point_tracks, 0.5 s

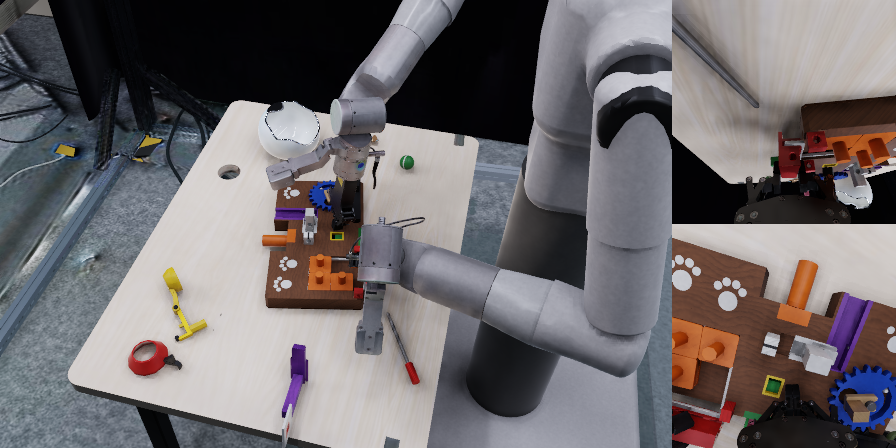R 3 1 1308, -14 71 69, -27 -69 67, 0. L 69 72 1217, 2 12 99, -100 -8 3, 21. Camera 984, 0 -69 -72
0: (347.1, 177.0, 1.225)
1: (338.9, 228.1, 1.301)
2: (336.0, 220.8, 1.314)
10: (377.0, 259.5, 1.098)
11: (363.3, 263.2, 1.217)
12: (386.0, 265.0, 1.216)

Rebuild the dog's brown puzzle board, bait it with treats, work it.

0: (347.7, 177.1, 1.228)
1: (339.9, 228.1, 1.304)
2: (337.1, 220.8, 1.317)
10: (378.0, 264.6, 1.100)
11: (373.1, 267.2, 1.220)
12: (384.2, 268.2, 1.218)
